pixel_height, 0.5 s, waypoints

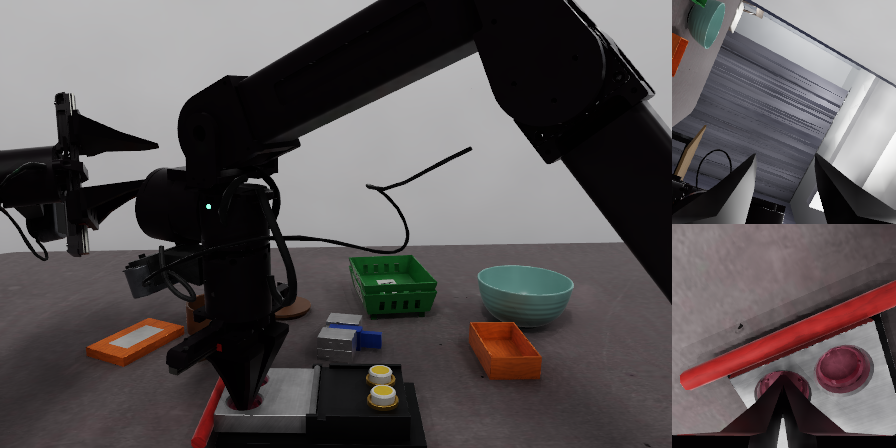R -82 277 477, 0 100 1, 44 -1 90, 0. L -194 81 605, 96 -7 26, -18 -88 43, 38. Camera 307, 0 23 97, 100 0 0

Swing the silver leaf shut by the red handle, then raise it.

R245368061499501499528 L149164226500500500501
